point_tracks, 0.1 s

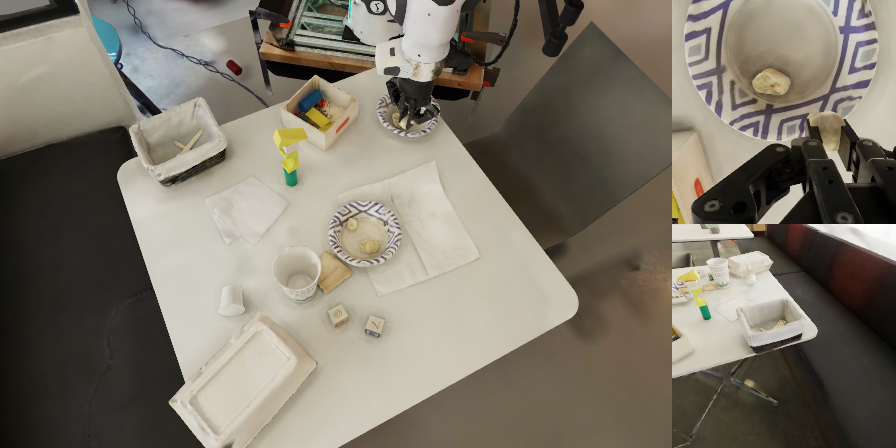R 160 -234 1039, -2 43 90, 69 66 -29, 19. Camera 890, 0 -45 -89
0: (416.1, 83.1, 0.931)
1: (400.3, 115.5, 1.045)
2: (412.8, 125.5, 1.034)

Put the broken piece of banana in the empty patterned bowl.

0: (421.6, 67.1, 0.944)
1: (406.6, 101.9, 1.057)
2: (419.0, 111.7, 1.044)
